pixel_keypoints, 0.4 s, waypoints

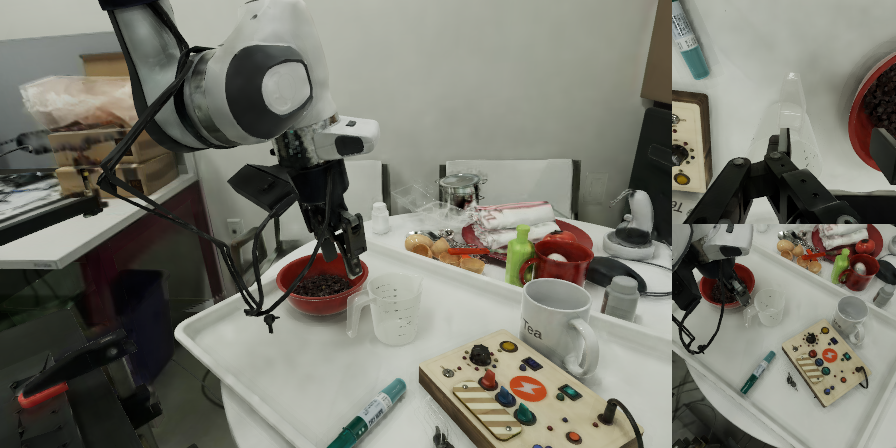R 9 58 598, 22 87 45, -52 -28 81, 62. Camera 425, -8 -92 -39

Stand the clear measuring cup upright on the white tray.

R482441425522579420492540445
